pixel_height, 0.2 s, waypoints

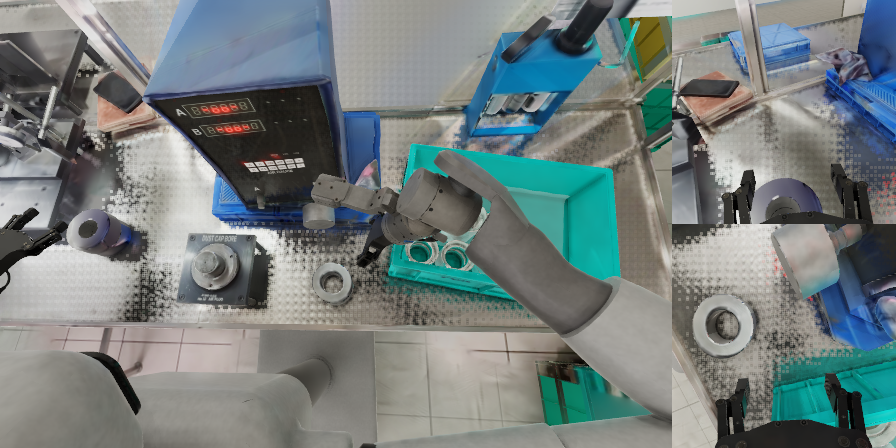R 10 586 174, -31 94 12, 37 0 93, 71. L -636 549 223, 36 30 88, 92 1 -38, 72. Camera 735, -8 94 33, 100 9 0

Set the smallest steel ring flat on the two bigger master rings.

R387221195503507507501
